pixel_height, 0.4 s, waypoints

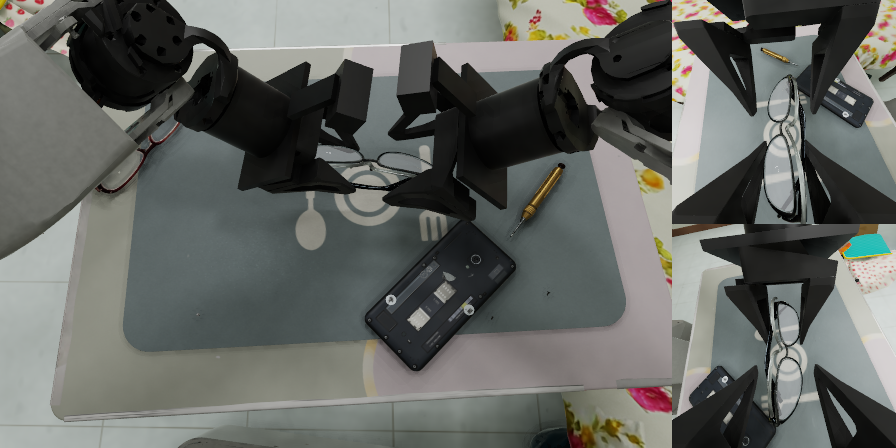R 52 415 181, -71 70 3, 13 9 99, 66. L 1 428 185, 69 72 -10, -15 0 -99, 42. Camera 494, -2 96 29, 100 2 0

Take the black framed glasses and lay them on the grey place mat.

R445165110500494498501 L377159067500485500494
